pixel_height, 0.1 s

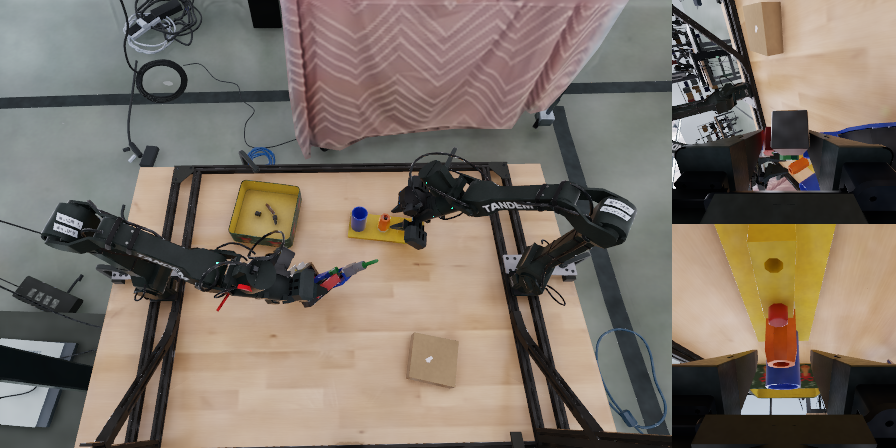R 155 941 468, -68 73 9, -14 -1 -99, 43. L -41 862 247, 85 53 4, -53 83 17, 40. Camera 1019, 0 90 43, 100 0 0

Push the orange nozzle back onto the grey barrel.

R394219074503499499501 L318292157500500500460
